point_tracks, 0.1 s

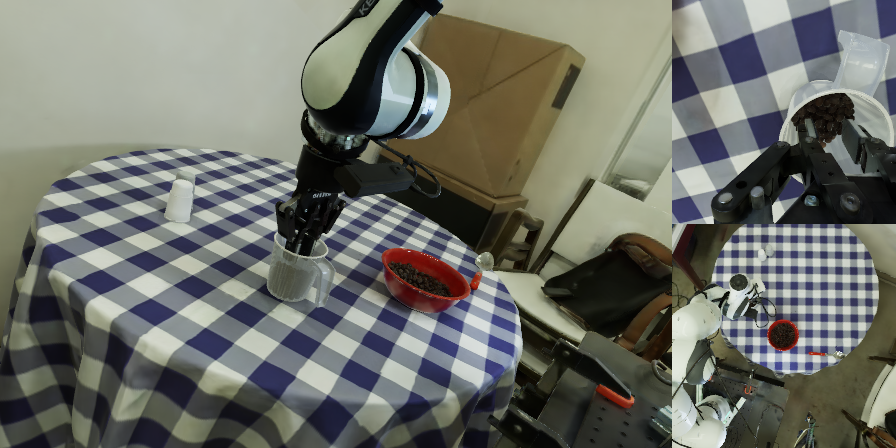R -57 44 684, -29 88 37, -61 12 -78, 25. Camera 375, 29 -88 -37
0: (320.6, 180.2, 0.640)
1: (308.3, 250.8, 0.702)
2: (288.0, 256.0, 0.666)

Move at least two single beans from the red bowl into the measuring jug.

0: (321.4, 180.5, 0.639)
1: (309.4, 251.3, 0.700)
2: (288.9, 256.6, 0.665)
